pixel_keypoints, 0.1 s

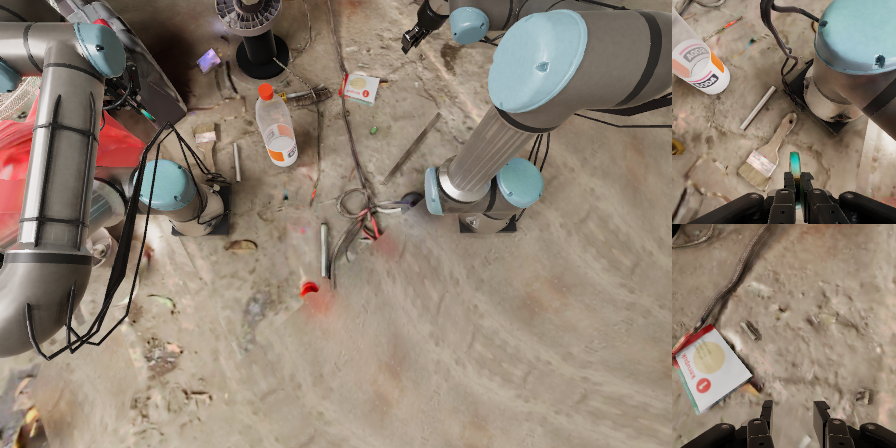R 218 -519 1034, -23 13 96, 76 -59 26, 37. L -458 -272 823, 24 33 91, -68 73 -9, 8. Camera 991, 1 -26 -97

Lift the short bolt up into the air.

R604184563583239559600226554 L208312464255372468261361470
